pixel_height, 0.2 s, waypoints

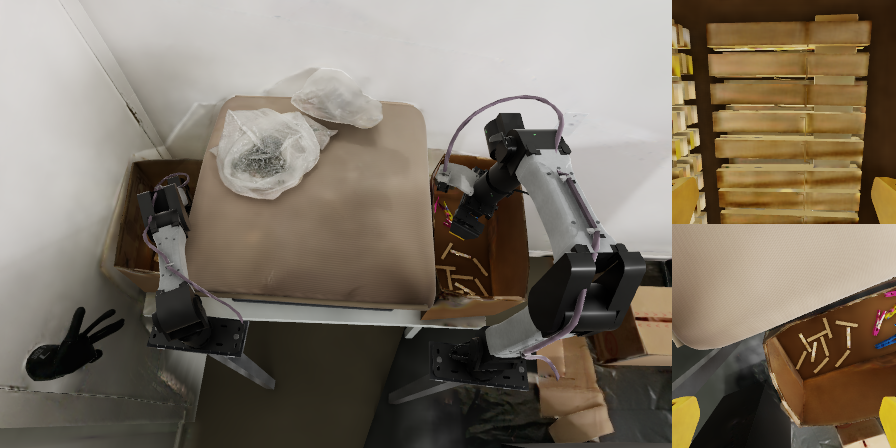R 289 717 409, -19 98 7, 44 2 90, 93. L -513 1243 624, -28 96 4, 11 -1 99, 88. Camera 1281, 2 89 46, 100 -2 0

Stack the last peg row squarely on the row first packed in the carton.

R464211565500500500501 L182219071505500502501
